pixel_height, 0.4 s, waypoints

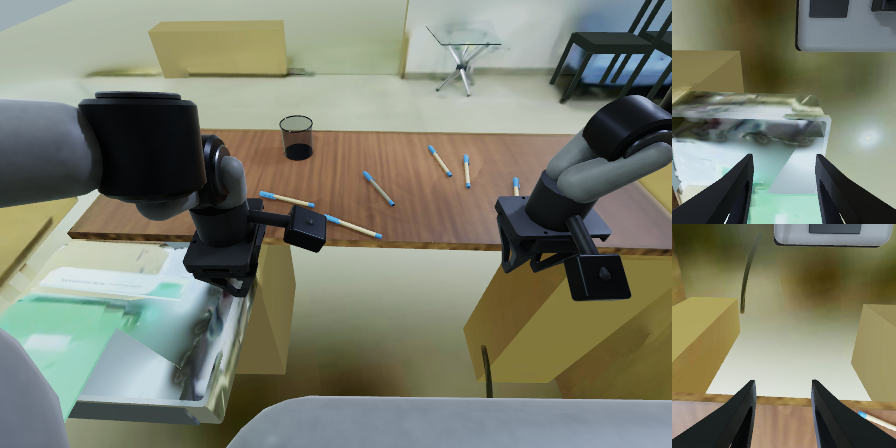R 245 350 268, 2 100 -1, -100 2 -2, 35. L -120 353 248, 0 100 -2, -1 -2 -100, 39. Base. Camera 538, 0 72 70, 100 0 0

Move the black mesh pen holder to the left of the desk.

R522264188500500500501 L243278185500500500501 B519497499
